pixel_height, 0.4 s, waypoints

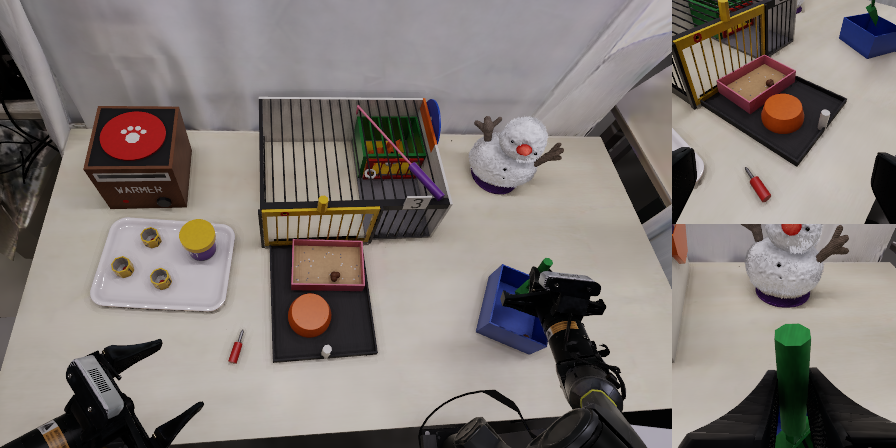R 451 691 299, 16 43 89, 99 -13 -11, 16. L -159 637 100, 68 44 59, 66 -1 -75, 99. Camera 867, 9 87 48, 99 -10 0

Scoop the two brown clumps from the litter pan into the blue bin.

R544276178507501508484 L172378230500500500501
